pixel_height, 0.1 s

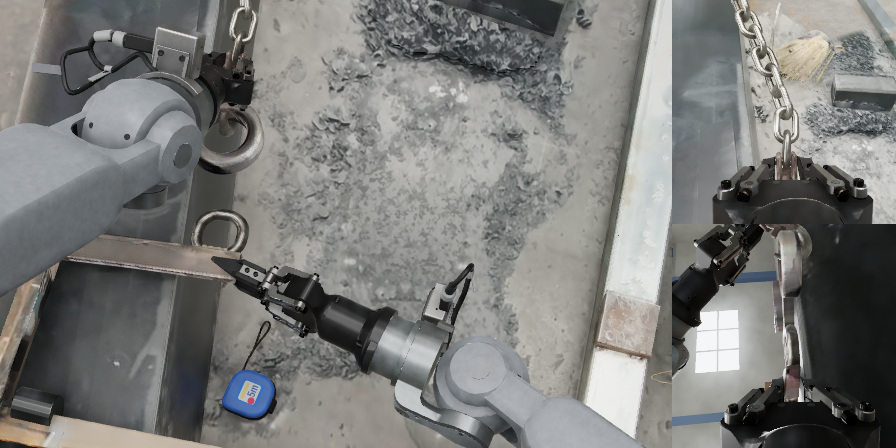R -120 949 330, -89 6 45, 2 100 -8, 17. L -112 934 571, 18 71 69, 96 1 -26, 23. Camera 973, 0 93 37, 100 0 0

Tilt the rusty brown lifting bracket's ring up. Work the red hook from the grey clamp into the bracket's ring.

R220258045507501502483 L244069030501503499477
